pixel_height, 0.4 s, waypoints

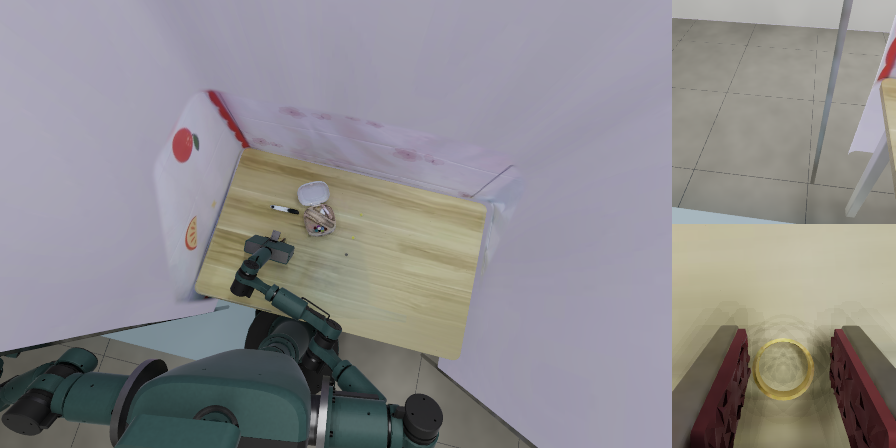R -216 1154 169, 12 90 42, 96 0 -29, 24. L -674 825 127, 9 38 92, 100 -1 -9, 86. Camera 1177, 0 98 20, 100 0 0

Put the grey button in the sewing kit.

R293241073491482500499 L087238351
